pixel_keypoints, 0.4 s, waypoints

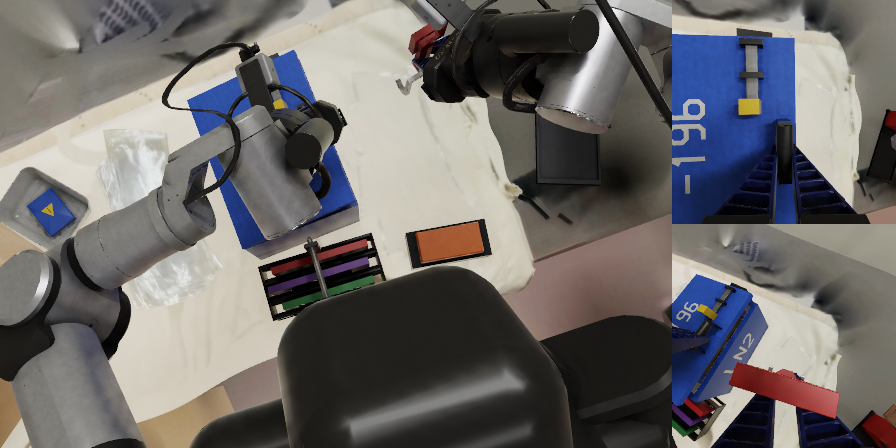R 110 -212 870, -49 -25 84, 63 -77 14, 19. L -35 -134 945, 11 -33 94, 89 -39 -25, 16. Camera 1110, 0 -17 -99

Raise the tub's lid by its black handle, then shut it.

R650256500582258501591240498 L399393429440345431427356430
